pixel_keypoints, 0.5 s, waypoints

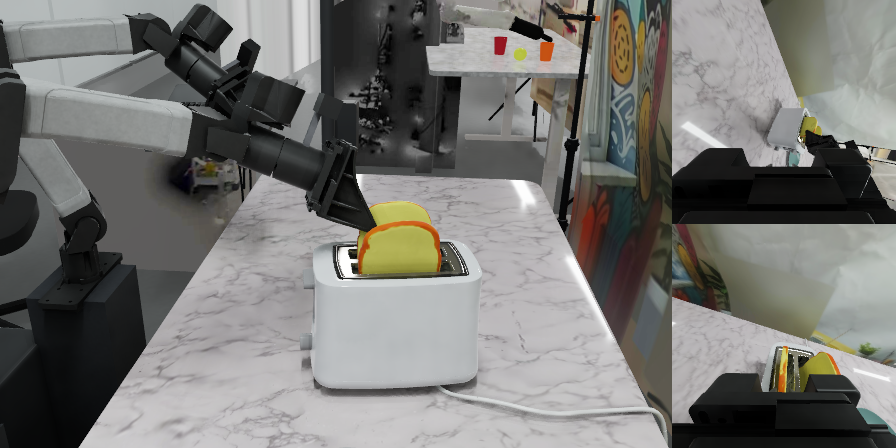R 42 2 898, 92 34 17, 10 21 -97, 18. L -144 -147 1074, 78 62 -11, 36 -58 -73, 30. Camera 561, 0 -92 -40

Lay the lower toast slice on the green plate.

R450456502530498496534505507 L356299500416349498407383502
